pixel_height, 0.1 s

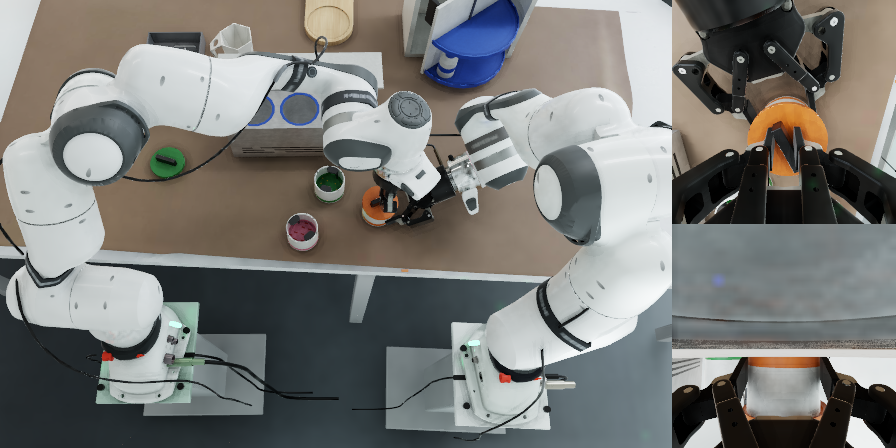R 120 1078 470, -88 41 -24, 27 0 -96, 69. L 116 1021 469, -2 100 1, -1 1 -100, 21. Camera 1094, 1 93 37, 100 -1 0

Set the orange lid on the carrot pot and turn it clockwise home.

R382210017499499500461 L386200069498534497479
